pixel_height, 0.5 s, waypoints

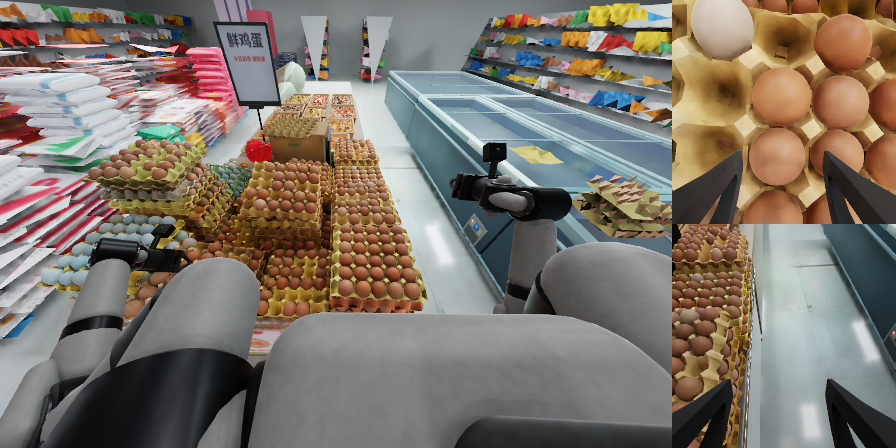R 384 317 482, 8 41 91, 100 0 -8, 59. L -518 546 347, 3 88 47, 100 -2 -4, 51. Base. Camera 738, 0 72 70, 100 -1 0

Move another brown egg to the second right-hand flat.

R463183421500500500501 L180262191500500501499 B500500500
